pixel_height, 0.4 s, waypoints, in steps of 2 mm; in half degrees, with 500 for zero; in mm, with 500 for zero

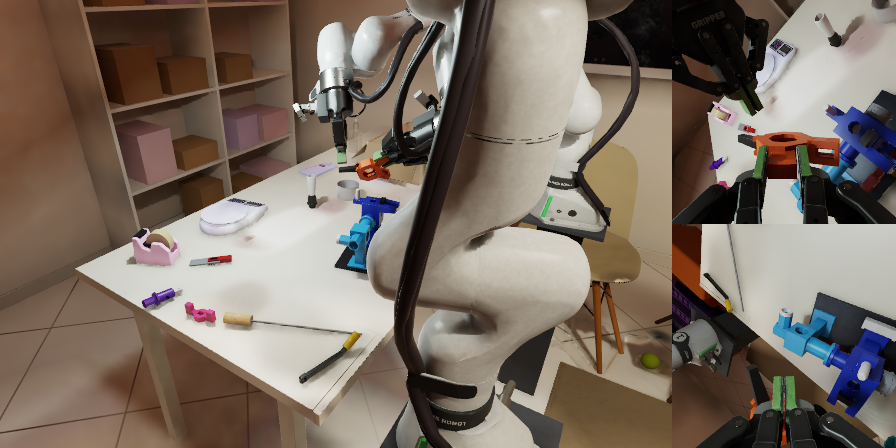R 12 369 1024, 6 82 -57, 10 56 82, 0. L 111 355 978, -72 53 45, 69 61 38, 24. Camera 642, 0 48 88, 100 1 0

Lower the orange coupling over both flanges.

R341158137500500500499 L383156146498501504476
